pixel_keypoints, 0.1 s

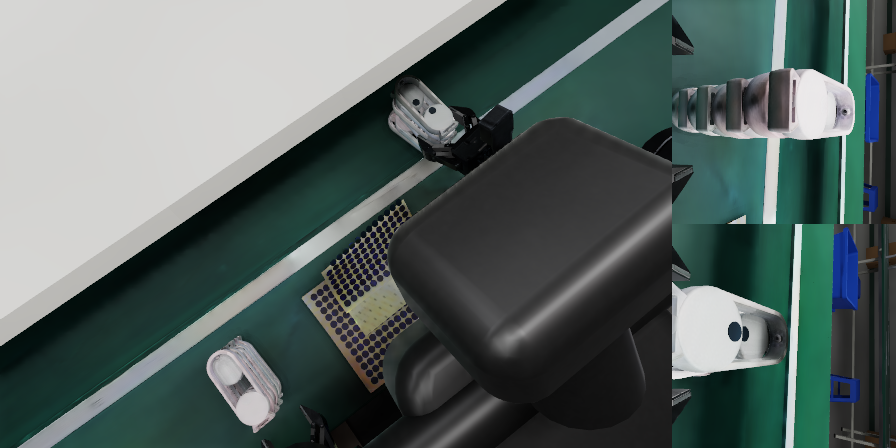R 191 -189 887, -62 -57 53, 73 -67 13, 79. L -90 355 809, -58 -57 58, 75 -65 12, 80. Camera 945, 0 -17 -99

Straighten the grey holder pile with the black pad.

R647399499587368503609339496 L488876500472768500427831500
